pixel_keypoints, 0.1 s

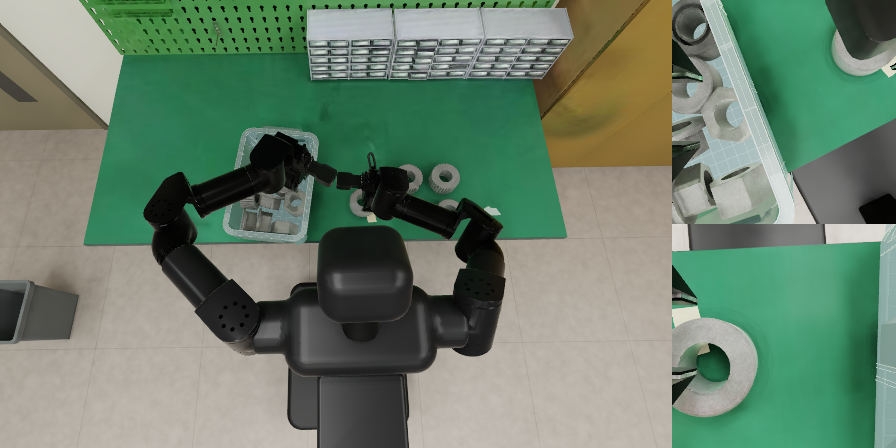R 107 -74 1253, -16 30 94, 8 -94 32, 48. L -122 -132 1136, 0 31 95, -46 84 -27, 46. Camera 1261, -1 -32 -95

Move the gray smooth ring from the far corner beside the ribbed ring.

R538450504529485502529455505 L456413500456449501465428499
